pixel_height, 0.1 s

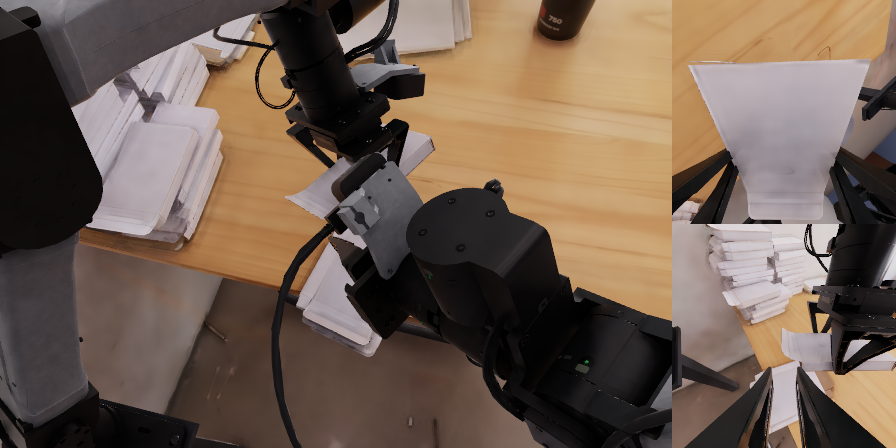R -27 400 196, -61 47 64, 72 -3 70, 26. L -16 443 296, 27 90 -33, 61 -43 -66, 87. Camera 558, -9 88 46, 100 10 0

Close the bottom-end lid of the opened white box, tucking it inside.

R344235155500502501501 L361173115500500500497
